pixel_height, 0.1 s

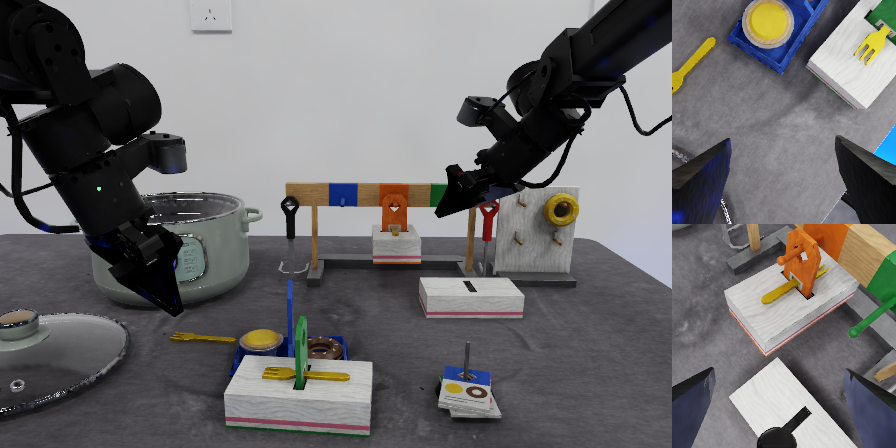R 174 155 694, -52 71 47, 67 1 74, 81. L -174 189 459, 32 92 23, 59 0 -81, 65. Camera 309, 0 25 97, 100 0 0

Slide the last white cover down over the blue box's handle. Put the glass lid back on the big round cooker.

R471220138501475503501 L133292118506479493501
